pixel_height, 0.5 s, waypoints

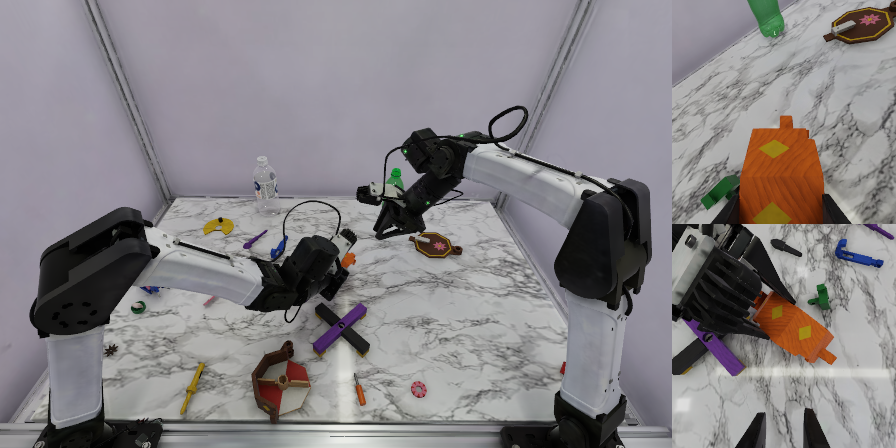R 102 457 524, -60 80 1, -1 -3 100, 19. L 4 552 512, 39 49 78, 78 29 -56, 48. Camera 659, 1 64 77, 100 -1 0

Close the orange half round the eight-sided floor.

R369235195458541500501 L320267110520502554489
